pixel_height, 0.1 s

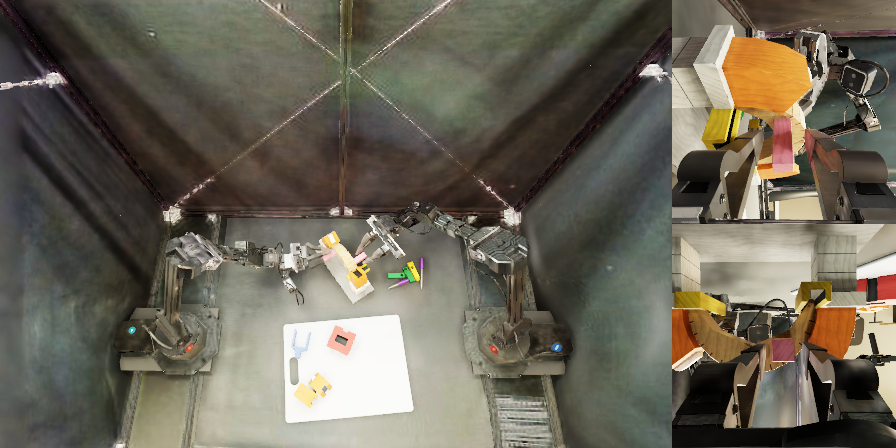R 79 1130 441, -77 35 -53, 56 -1 -83, 29. L -24 1134 451, 100 -1 4, -1 -100 -2, 35. Camera 1247, 0 90 44, 100 0 0

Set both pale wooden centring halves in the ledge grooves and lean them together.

R371250136501507499501 L320255114500500501502
